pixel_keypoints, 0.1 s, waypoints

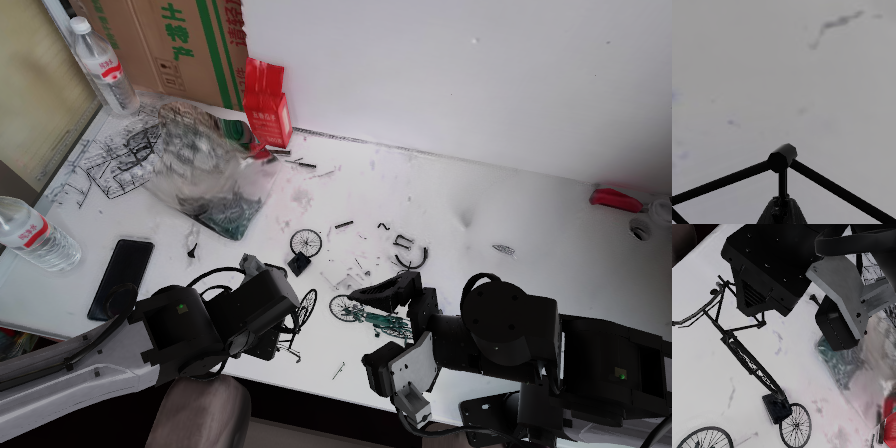R 37 134 474, -84 2 54, -20 -94 -26, 93. L -119 164 610, 12 19 97, 96 24 -16, 2. Camera 712, 5 -48 -88

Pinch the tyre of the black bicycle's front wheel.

R625677501537712504522593501 L406679514429662517419662511
